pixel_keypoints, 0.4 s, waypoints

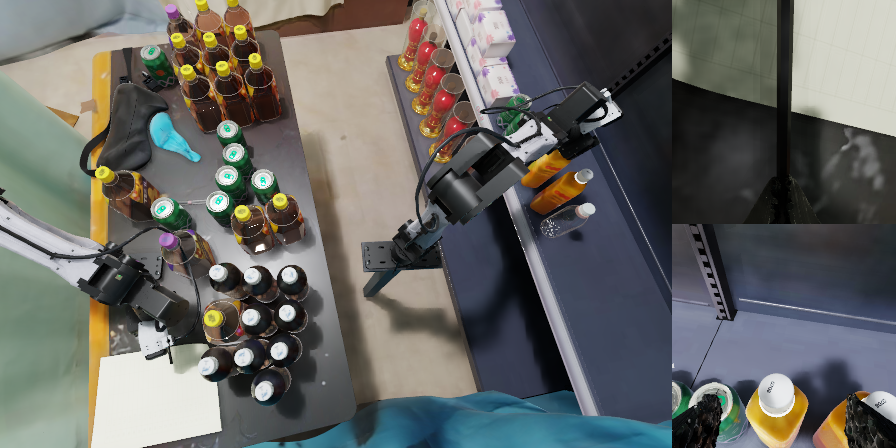R 582 -214 820, 79 -11 60, 35 89 -30, 62. L -401 245 802, -9 68 73, -89 27 -36, 5. Camera 896, 4 -32 -95

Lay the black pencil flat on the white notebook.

R722362500732344501753389499 L313676426326715434333720418
